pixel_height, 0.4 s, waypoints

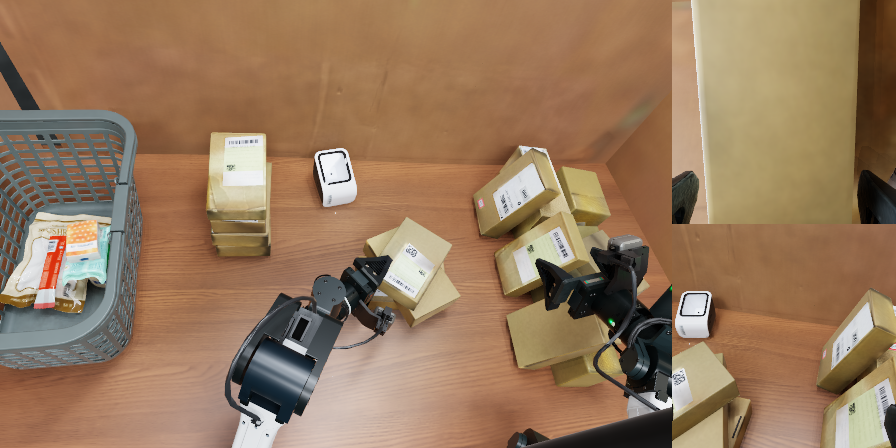R 464 601 343, -25 35 90, 96 0 27, 103. L 199 809 408, 74 10 67, -7 99 -7, 75. Camera 921, 11 84 53, 99 -13 0

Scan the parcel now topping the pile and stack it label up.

R568260320500500500500 L380270119503500496475
